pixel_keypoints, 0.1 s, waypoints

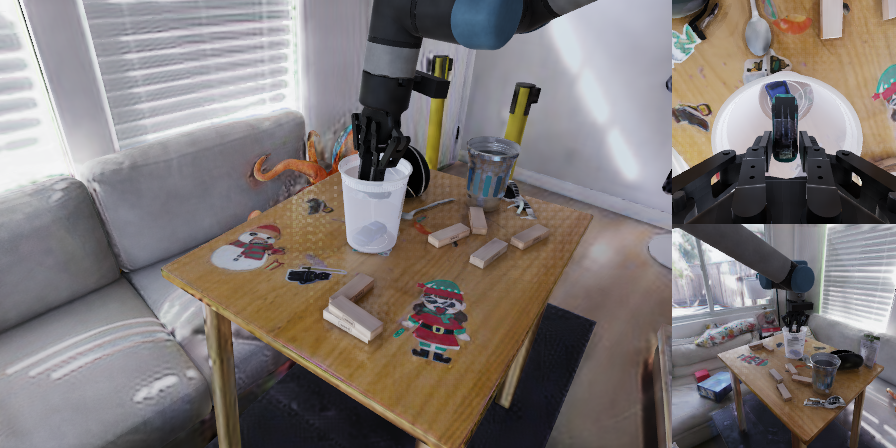R 56 -80 718, -13 88 46, 46 46 -76, 25. Camera 431, 0 -86 -52

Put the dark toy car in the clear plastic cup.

R549336519532442504539449530
